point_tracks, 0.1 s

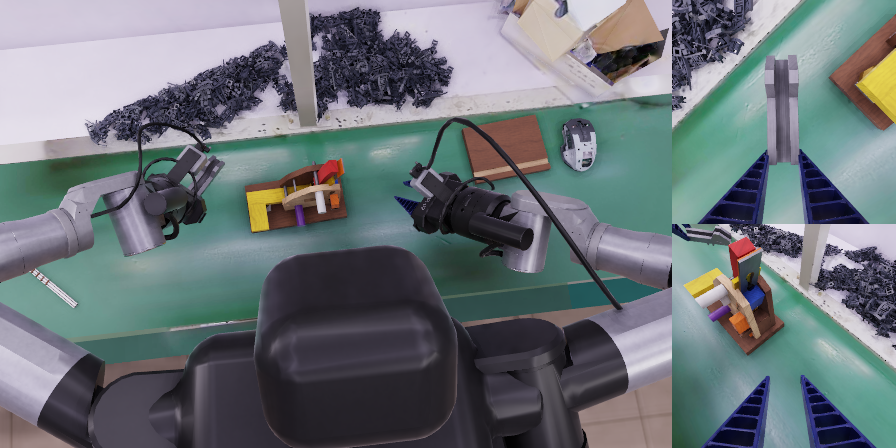R 132 -65 1057, -65 -28 70, 53 -83 16, 33. L -296 -58 1092, 8 -18 98, 83 55 3, 30. Camera 1159, 0 -20 -98
0: (451.7, 206.8, 0.972)
1: (395.8, 202.1, 1.052)
2: (409.6, 180.1, 1.061)
10: (167.9, 203.9, 0.975)
11: (201.1, 202.3, 1.093)
12: (180.7, 188.9, 1.092)

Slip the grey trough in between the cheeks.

0: (451.7, 207.0, 0.973)
1: (395.9, 202.1, 1.053)
2: (409.6, 180.3, 1.061)
10: (184.1, 196.5, 0.944)
11: (208.6, 199.6, 1.064)
12: (202.0, 192.1, 1.064)
